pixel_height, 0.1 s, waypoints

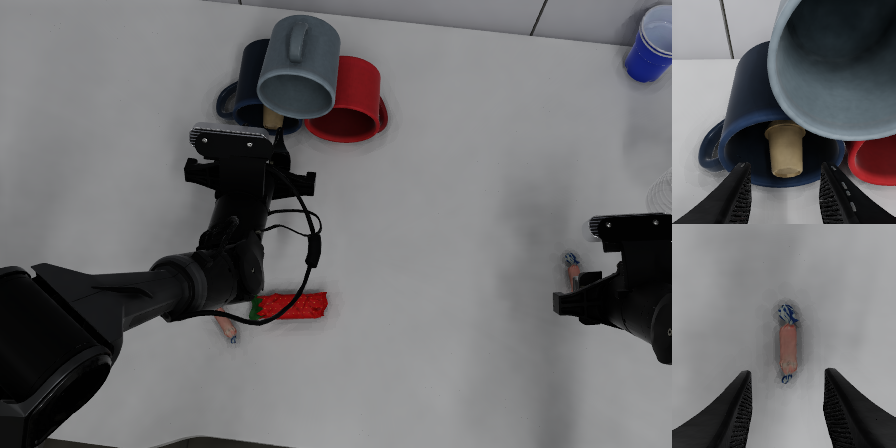R 291 795 202, -4 91 42, 100 1 7, 37. L -88 794 381, 10 45 89, 99 1 -12, 34. Camera 874, 0 95 33, 100 0 0

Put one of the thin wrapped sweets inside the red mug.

R593285059499500500501 L251159078497509503507
